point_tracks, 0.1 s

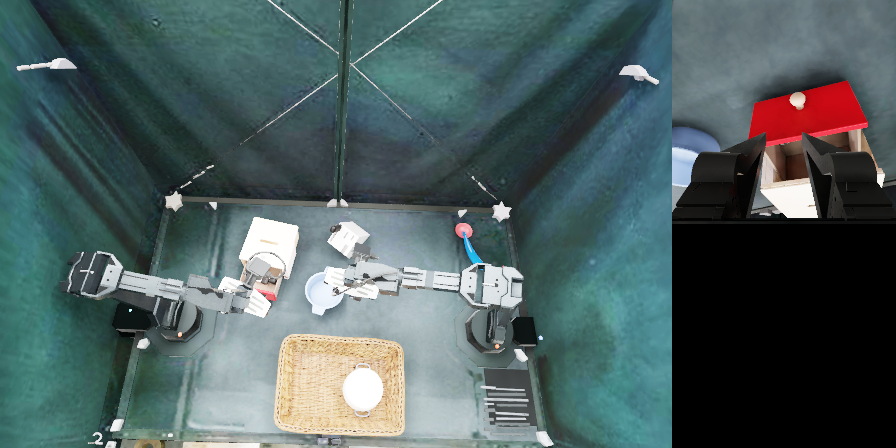R 27 201 1265, -18 37 91, -94 -33 -5, 30. L -232 207 1242, 16 9 98, -87 -46 19, 30. Camera 1317, 2 -43 -90
0: (353.9, 282.1, 1.156)
1: (353.1, 295.1, 1.266)
2: (337.0, 289.6, 1.264)
10: (239.7, 299.0, 1.124)
11: (248.4, 291.5, 1.246)
12: (262.7, 300.0, 1.237)

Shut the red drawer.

0: (354.3, 281.9, 1.154)
1: (353.2, 295.0, 1.264)
2: (337.3, 289.4, 1.261)
10: (238.9, 308.1, 1.134)
11: (245.3, 296.5, 1.256)
12: (261.1, 302.8, 1.251)
